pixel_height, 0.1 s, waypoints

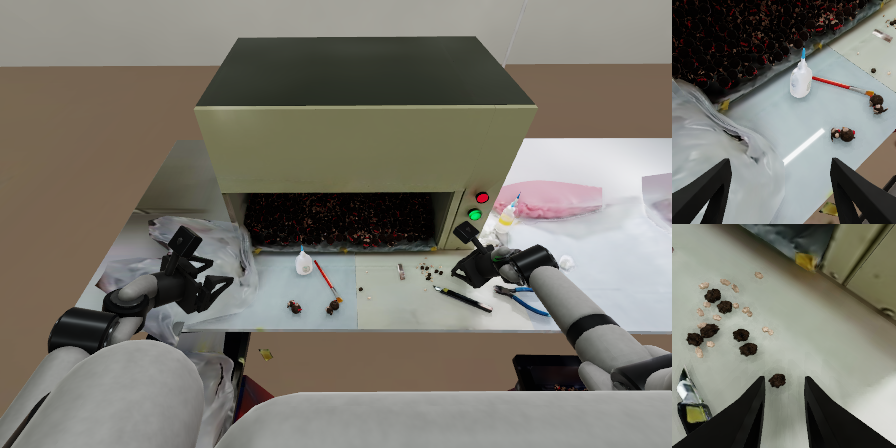R 308 689 500, -34 82 46, 81 1 59, 25. L -239 544 389, 53 53 66, 77 1 -64, 63. Base. Camera 717, 0 72 69, 100 1 0

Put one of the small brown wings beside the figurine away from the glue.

R456272020500500500499 L218273173501499501501
